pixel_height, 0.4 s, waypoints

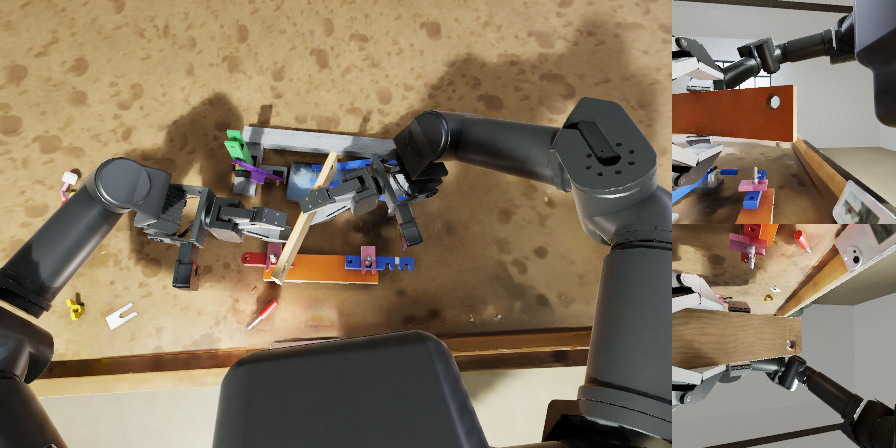R -48 650 232, -93 0 -36, 0 -100 0, 56. L -87 649 201, 99 -1 -14, 1 100 0, 70. Camera 848, 0 95 31, 100 0 0

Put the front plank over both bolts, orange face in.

R308214198492503491485 L252229200493494504501
